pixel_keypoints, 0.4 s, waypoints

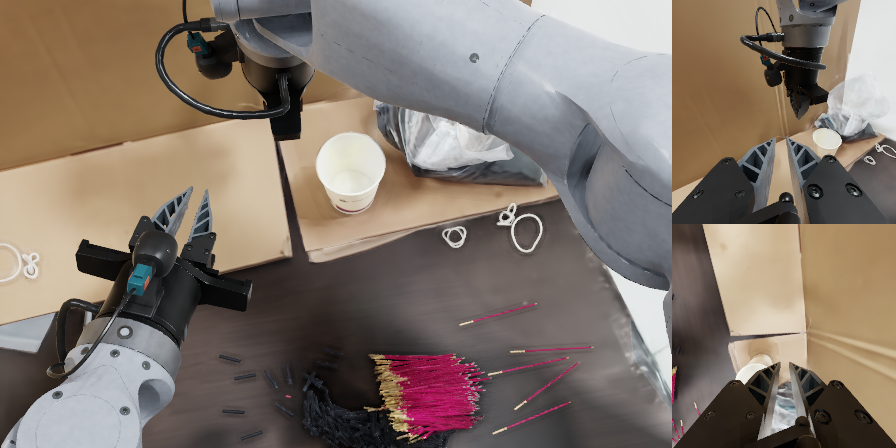R -54 -124 803, -4 24 97, -12 -96 23, 9. L -124 -19 703, 17 -74 65, 97 23 0, 12. Camera 845, 0 -41 -91

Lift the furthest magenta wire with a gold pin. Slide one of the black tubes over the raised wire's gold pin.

R443237500448334501445300499 L318631500377474500347463500
